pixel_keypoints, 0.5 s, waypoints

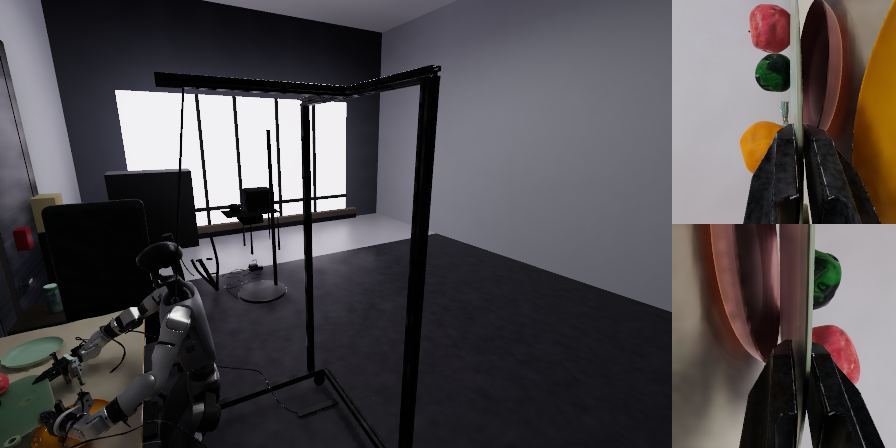R -994 528 1103, -40 32 -86, -9 -95 -31, 5. L -850 559 964, -95 -2 31, 9 94 32, 4. Camera 850, 0 -97 -26

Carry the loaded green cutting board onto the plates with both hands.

R242701501209754511198720490 L240799502216805514204769490
